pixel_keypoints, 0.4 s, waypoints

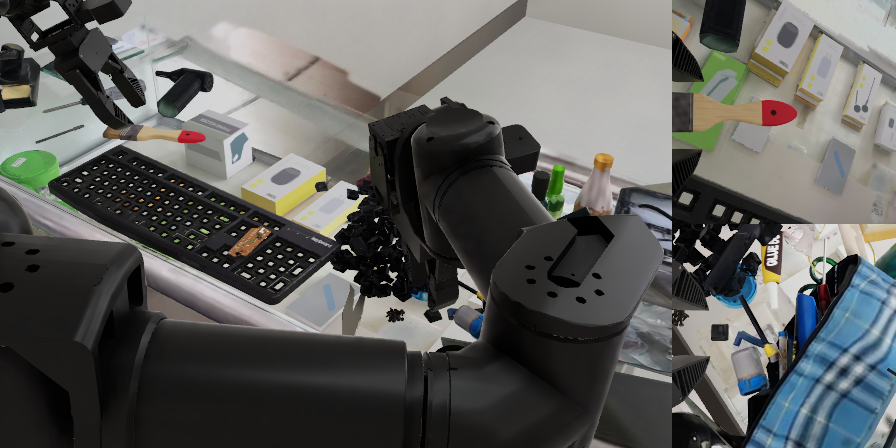R 110 75 929, 11 68 72, 38 64 -67, 36. L -331 -179 1291, 48 67 56, -16 70 -70, 54. Camera 667, 0 -81 -59

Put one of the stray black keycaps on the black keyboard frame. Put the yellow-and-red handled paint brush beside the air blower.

R591534537584610531603654537 L263276519302382517318339519
